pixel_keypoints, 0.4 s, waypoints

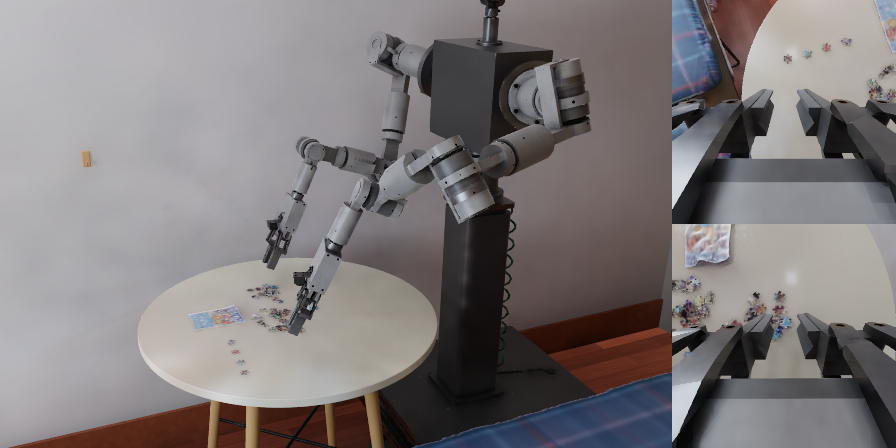R -193 110 2118, -39 91 16, -37 -31 88, 28. L -93 227 1646, -42 86 29, -5 -34 94, 27. Camera 908, 0 -94 -34

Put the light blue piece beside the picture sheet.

R449502501436563499430553503 L481583500460643498459655502
